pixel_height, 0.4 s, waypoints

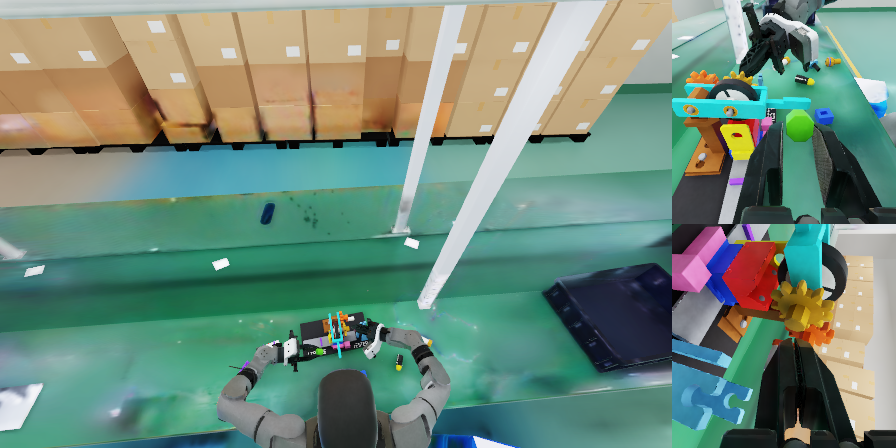R 57 1015 386, -88 34 35, -32 -94 11, 0. L -77 982 292, 96 22 15, 14 3 -99, 18. Camera 1129, -1 75 66, 100 1 0

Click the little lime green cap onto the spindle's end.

R354328114 L312339156475467462482
